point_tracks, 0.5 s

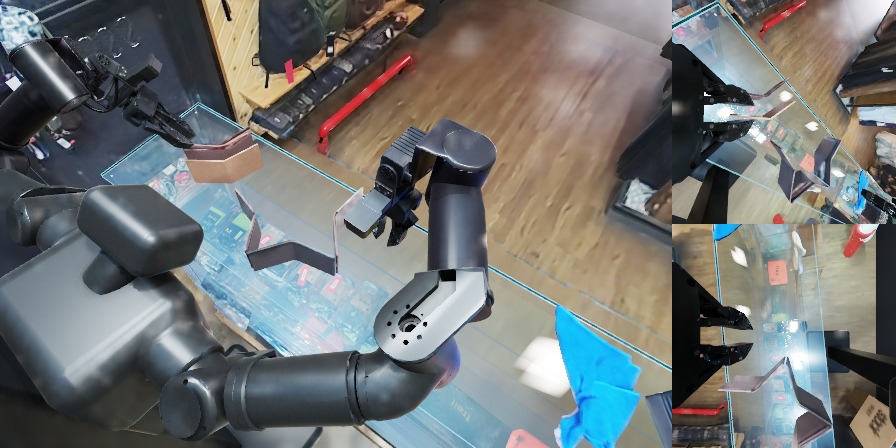R 107 26 817, -1 53 85, -76 -56 34, 25. L -387 -222 1000, 56 42 71, 6 84 -54, 26. Camera 890, 0 -54 -84
0: (393.7, 203.6, 0.715)
1: (394.5, 242.0, 0.809)
2: (377.6, 230.0, 0.825)
10: (146.6, 110.2, 0.915)
11: (187.0, 145.6, 0.988)
12: (189.7, 133.0, 1.013)

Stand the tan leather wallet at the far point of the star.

0: (405.5, 218.5, 0.697)
1: (405.2, 256.2, 0.791)
2: (387.3, 243.4, 0.806)
10: (171.5, 118.0, 0.925)
11: (202.8, 156.4, 1.004)
12: (206.5, 143.8, 1.029)
